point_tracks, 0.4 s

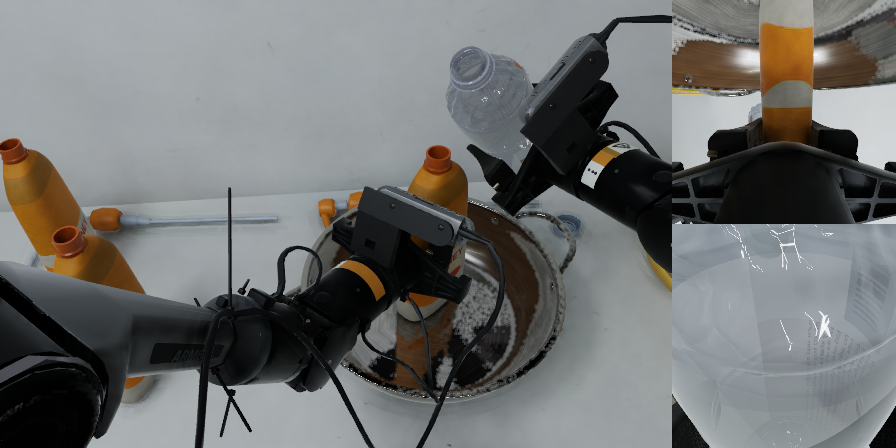R 175 -103 579, -40 -46 79, 63 -76 -13, 73. L 101 4 588, 59 -40 70, -80 -39 45, 40. Camera 548, -7 -70 -71
0: (593.8, 168.1, 0.484)
1: (475.3, 159.0, 0.585)
2: (535.6, 88.2, 0.573)
10: (369.4, 281.4, 0.504)
11: (408.1, 216.6, 0.601)
12: (457.9, 239.1, 0.574)

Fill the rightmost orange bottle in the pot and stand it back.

0: (587.5, 186.0, 0.501)
1: (486.2, 162.8, 0.601)
2: (514.8, 120.8, 0.591)
10: (369.1, 281.2, 0.504)
11: (423.9, 223.7, 0.593)
12: (440.6, 231.2, 0.584)
